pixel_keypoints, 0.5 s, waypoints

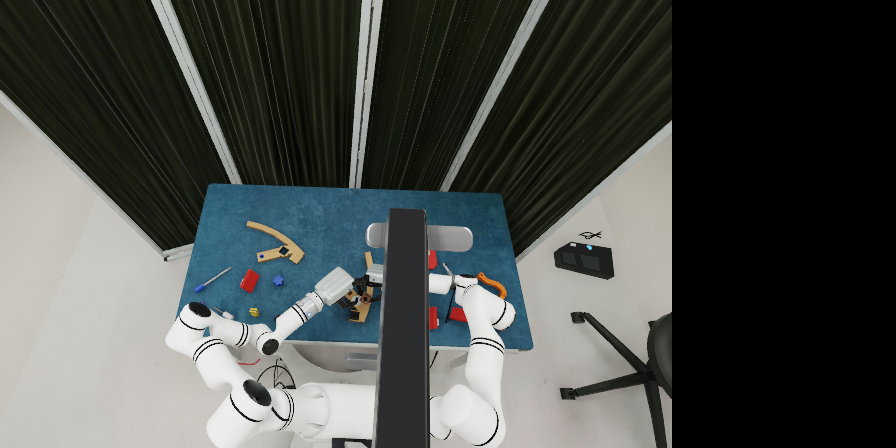R 97 238 1178, -48 84 24, -84 -52 14, 27, tips -9 77 132, -8 127 138, -15 90 84, -33 89 79, -52 94 76. L 68 220 1115, 67 43 60, 53 -85 2, 39, tips -7 62 136, -5 123 143, 6 84 87, 23 85 82, 42 91 79. Camera 1268, 1 -48 -88

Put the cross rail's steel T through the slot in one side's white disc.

R549564500533612502528607499t500499500i500500500 L505593521535599521524626520
